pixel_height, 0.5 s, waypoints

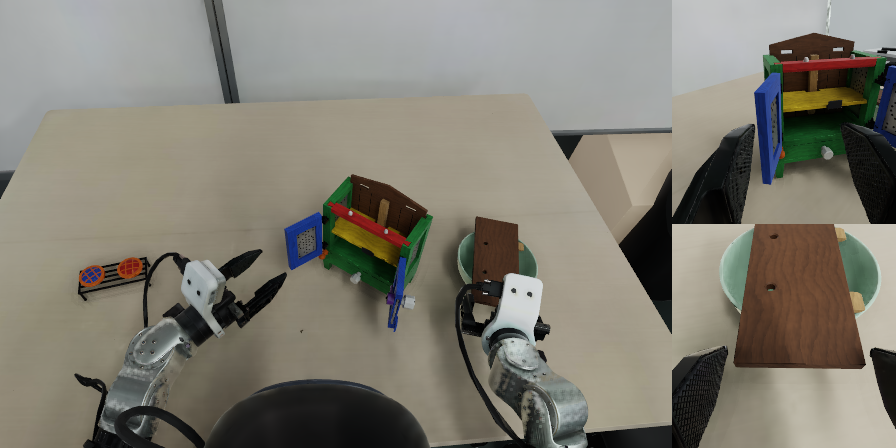R 260 600 330, 20 51 84, 97 0 -24, 80. L -80 506 332, 71 -8 70, 70 0 -71, 49. Camera 671, 2 78 63, 100 -2 0

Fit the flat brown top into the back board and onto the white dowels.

R496303067500500499459 L268267165501500499501
